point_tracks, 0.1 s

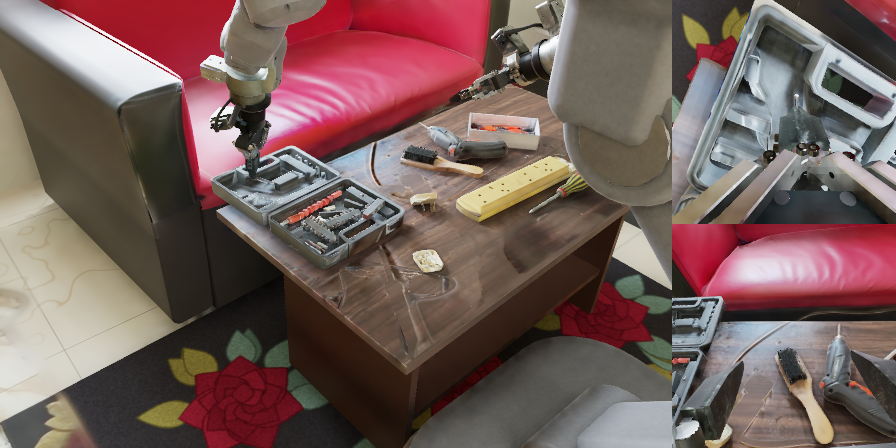R 249 -255 1210, -60 14 79, 67 -45 59, 88. L -166 -96 1246, -9 70 71, 36 -64 68, 1. Camera 705, 0 -80 -59
0: (515.8, 72.3, 1.115)
1: (448.8, 101.8, 1.178)
2: (479.7, 83.7, 1.242)
10: (252.2, 127.1, 1.160)
11: (254.9, 172.7, 1.253)
12: (250.3, 178.9, 1.238)

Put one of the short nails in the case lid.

10: (250.5, 138.9, 1.171)
11: (252.9, 183.7, 1.263)
12: (248.5, 189.6, 1.249)
